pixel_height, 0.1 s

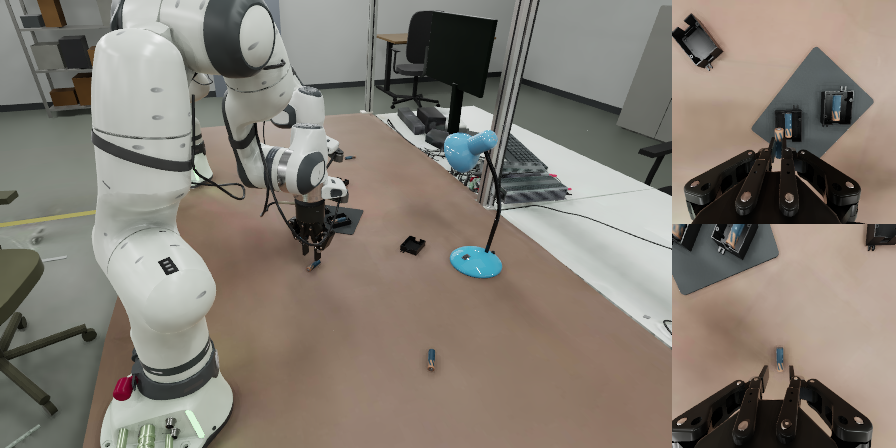R -65 638 885, 0 100 0, 83 0 -56, 36. L -84 633 1203, -1 100 -1, 41 0 -91, 13. Camera 694, 0 53 85, 100 0 0

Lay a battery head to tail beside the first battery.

R312253056500500500501 L311197059501497500487
